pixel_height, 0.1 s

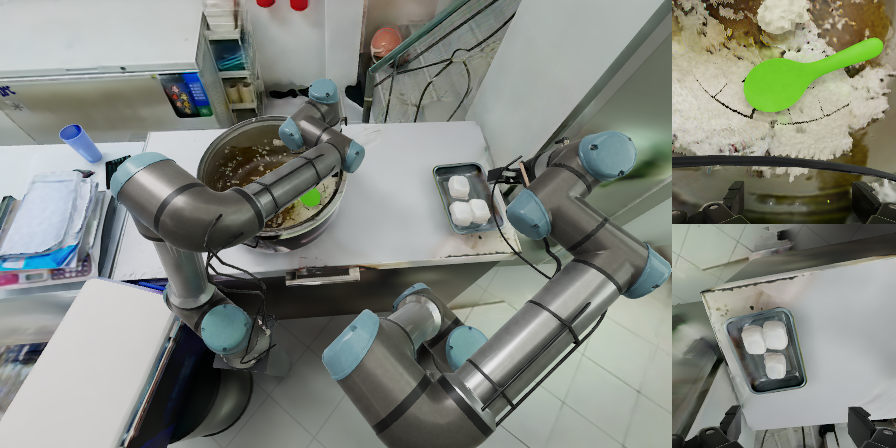R 441 659 477, 5 88 47, -100 0 9, 87. L 10 894 705, 10 99 1, -10 0 100, 87. Camera 1090, 2 88 47, 100 -2 0

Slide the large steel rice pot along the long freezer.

L340165199500500500501
